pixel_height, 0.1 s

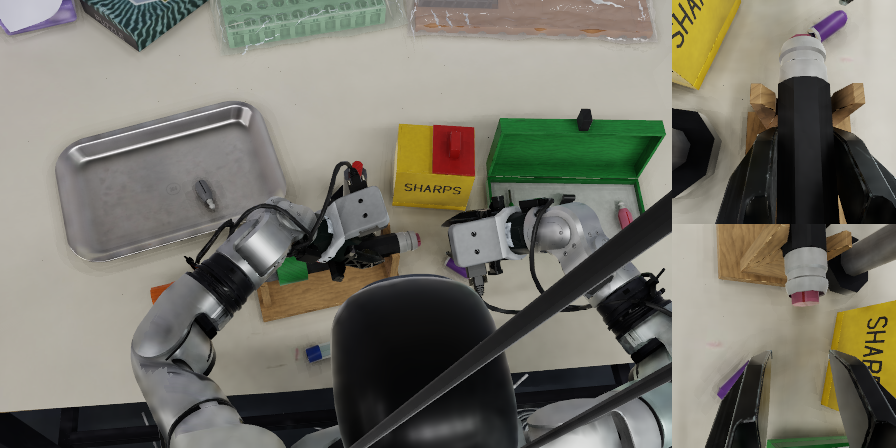R 148 834 441, -63 71 31, -16 -51 85, 32. L 50 850 434, 69 70 17, 24 1 -97, 27. Camera 908, 0 87 48, 100 0 0

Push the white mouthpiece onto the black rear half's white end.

R476241084494517503509 L374249058500500500473
